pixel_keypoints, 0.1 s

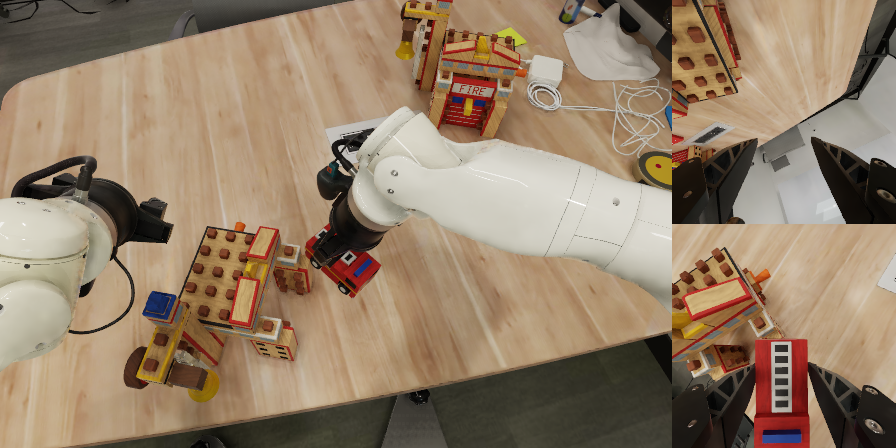R 1 41 649, -33 40 86, 66 -55 51, 54. L -269 -42 537, -18 -31 93, -92 -29 -27, 65. Camera 744, 0 -51 -86

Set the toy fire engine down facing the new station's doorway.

R532542532501597543510572510 L224507491228446493303478495
